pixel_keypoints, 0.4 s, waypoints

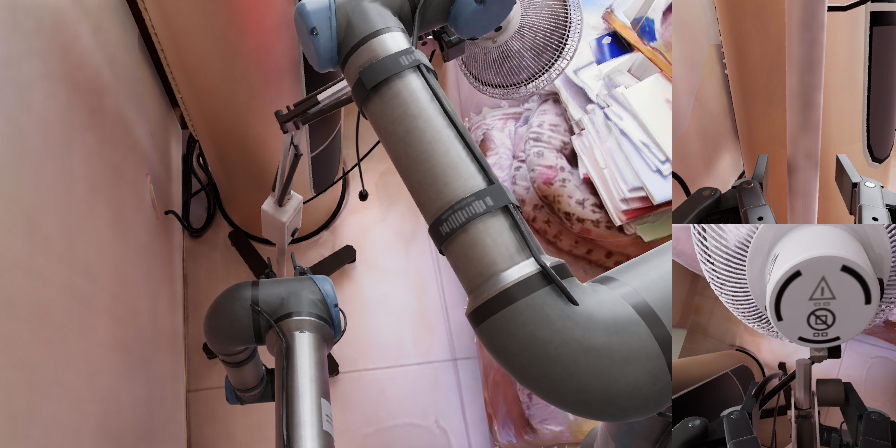R 152 -270 986, 24 26 94, 38 86 -34, 57. L -126 82 1554, -23 -87 43, 97 -18 16, 50. Camera 1867, 0 -36 -93

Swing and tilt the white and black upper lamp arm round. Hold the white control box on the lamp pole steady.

R597158504599213497611243510 L455623501451550499439553503
